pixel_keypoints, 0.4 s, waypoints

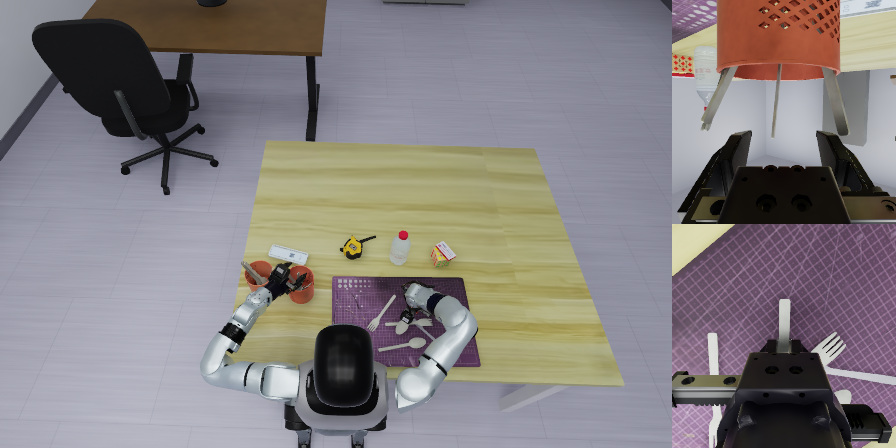R 257 265 1215, 16 40 90, 80 48 -36, 8. L -119 140 1149, 56 -44 70, -80 -49 33, 55. Camera 1184, 1 -57 -82

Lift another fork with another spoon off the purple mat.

R557612496555622495559627498 L434601499451558501472580498
